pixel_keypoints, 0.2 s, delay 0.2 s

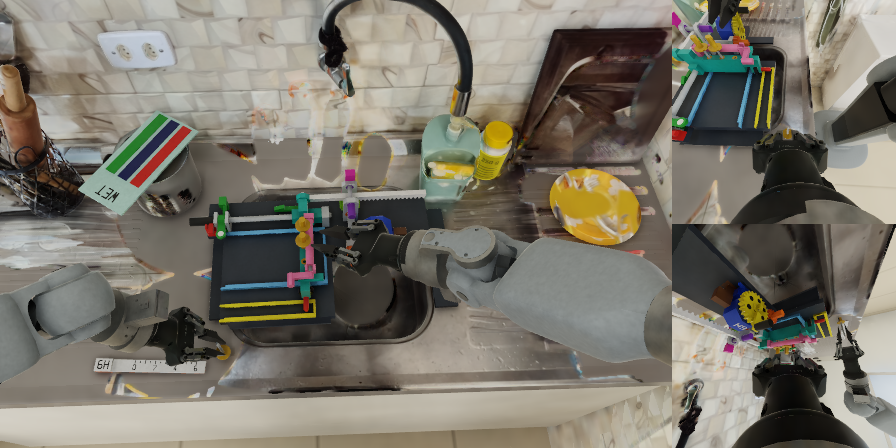R -25 27 876, -77 -10 64, -46 78 -43, 27. L -202 218 917, 50 37 78, 8 88 -47, 20. Camera 952, 0 -48 -88

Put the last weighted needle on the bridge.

R543537500493506501478542498 L335663501386693505386677495
